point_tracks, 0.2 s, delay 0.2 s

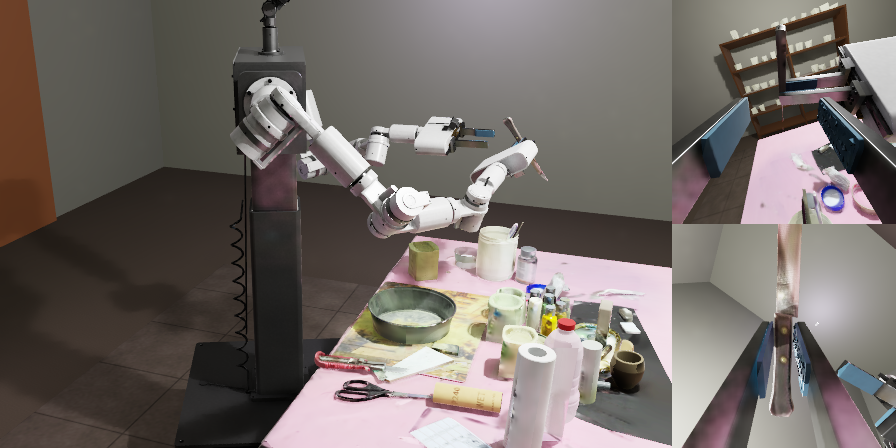R 494 -213 2040, 49 -45 74, -69 32 65, 16. L 411 -233 2083, 89 10 -44, -42 56 -72, 54. Base. Camera 905, 0 -94 -34
0: (506.0, 161.7, 1.950)
1: (526.3, 141.6, 2.028)
2: (515.1, 146.8, 2.051)
10: (444.6, 136.4, 2.135)
11: (482.8, 145.3, 2.056)
12: (490.3, 132.4, 2.109)
base: (0.000, 0.000, 0.000)

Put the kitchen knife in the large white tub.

0: (506.5, 161.5, 1.950)
1: (524.6, 142.8, 2.033)
2: (518.3, 145.7, 2.046)
10: (444.5, 136.3, 2.135)
11: (482.7, 145.3, 2.056)
12: (490.2, 132.3, 2.109)
base: (0.000, 0.000, -0.001)
